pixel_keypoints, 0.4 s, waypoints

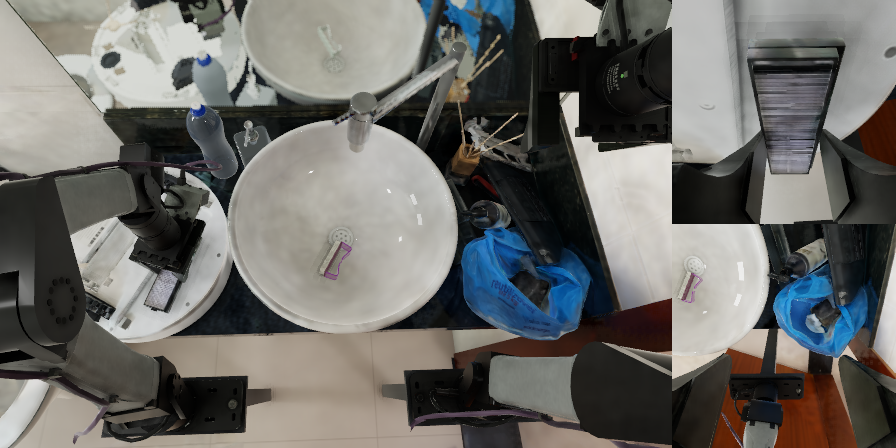R 264 -96 459, -2 -5 100, 100 -2 2, 87. L -298 85 732, -3 40 91, 96 27 -9, 43. Camera 811, 2 -37 -93

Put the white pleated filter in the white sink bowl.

R814342500 L303520402339561421328555416
